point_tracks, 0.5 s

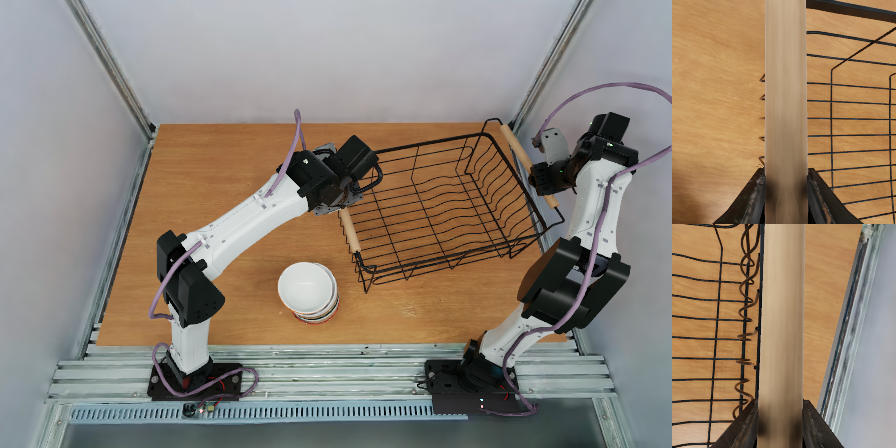R 454 -102 896, -5 -2 100, 96 -28 4, 19. L 5 -65 857, 10 -4 99, 93 -34 -11, 19. Camera 941, 1 -51 -86
0: (570.6, 172.8, 0.777)
1: (528.5, 181.1, 0.896)
2: (544.8, 176.5, 0.897)
10: (332.1, 191.7, 0.738)
11: (346.6, 190.8, 0.855)
12: (329.8, 197.1, 0.859)

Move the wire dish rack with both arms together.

0: (598.5, 204.1, 0.745)
1: (562.8, 204.9, 0.865)
2: (572.4, 203.6, 0.863)
10: (353.1, 188.9, 0.757)
11: (367.9, 191.2, 0.872)
12: (359.1, 193.2, 0.876)
